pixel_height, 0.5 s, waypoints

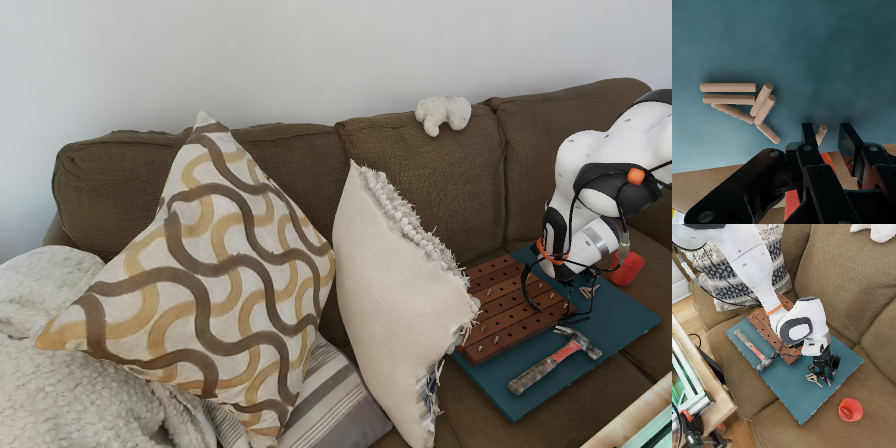R 770 819 887, 57 81 12, -19 -1 98, 24. Camera 880, 3 60 80, 100 -5 0

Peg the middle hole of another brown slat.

R587275060499501501497
